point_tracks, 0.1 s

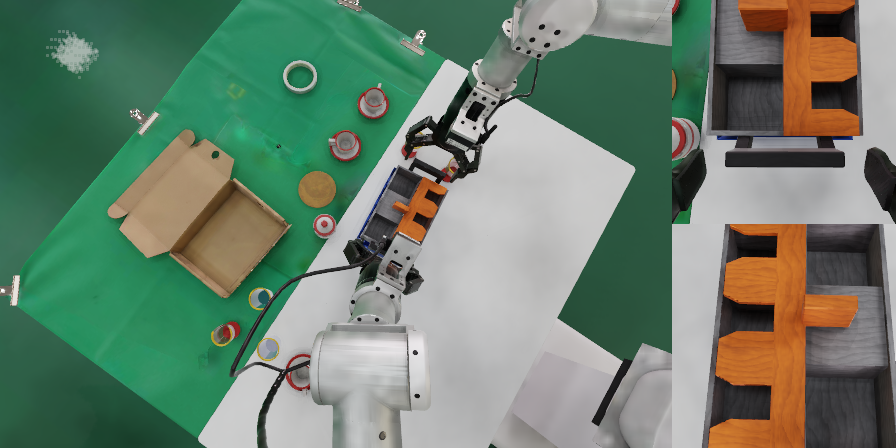R 204 -120 744, -17 44 88, -88 -46 6, 102. L 104 63 717, 20 -23 95, 88 47 -7, 104. Camera 886, 0 -15 -99
0: (454.9, 132.2, 0.638)
1: (454.0, 182.0, 0.740)
2: (403.9, 156.9, 0.747)
10: (381.2, 275.1, 0.603)
11: (411.6, 267.6, 0.713)
12: (359.0, 239.9, 0.721)

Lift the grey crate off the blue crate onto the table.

0: (453.7, 134.2, 0.643)
1: (452.8, 183.4, 0.745)
2: (403.5, 158.4, 0.753)
10: (382.0, 273.9, 0.609)
11: (411.6, 266.5, 0.719)
12: (360.2, 239.3, 0.728)
